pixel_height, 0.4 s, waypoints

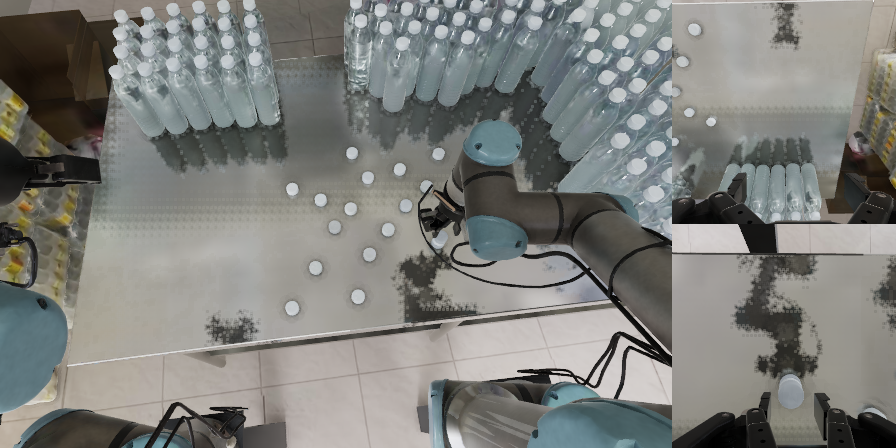R 217 790 350, 0 100 0, -99 0 -11, 42. L -369 453 279, -5 88 46, -99 0 -10, 87. Camera 866, -2 91 42, 100 2 0

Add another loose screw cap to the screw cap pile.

R468204031500500500499
